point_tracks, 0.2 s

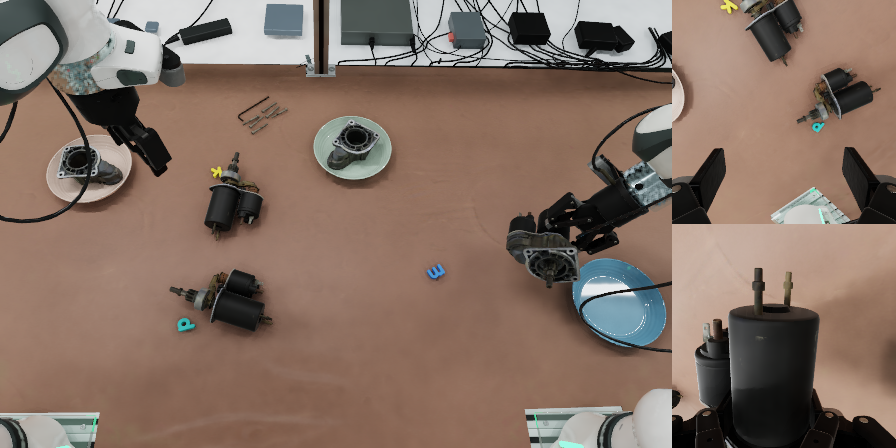R 437 39 914, -58 54 62, 78 60 20, 62. L -300 -103 696, -2 47 88, 77 57 -28, 88. Camera 951, 3 -46 -89
0: (607.4, 210.2, 0.840)
1: (537.5, 231.1, 0.906)
2: (564.9, 254.9, 0.922)
10: (109.4, 102.7, 0.590)
11: (165.3, 176.3, 0.681)
12: (120.1, 139.2, 0.712)

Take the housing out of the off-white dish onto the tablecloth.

0: (613.3, 217.8, 0.850)
1: (551.1, 240.2, 0.932)
2: (565.3, 249.7, 0.943)
10: (110.0, 102.4, 0.591)
11: (165.4, 176.0, 0.682)
12: (120.0, 138.6, 0.712)
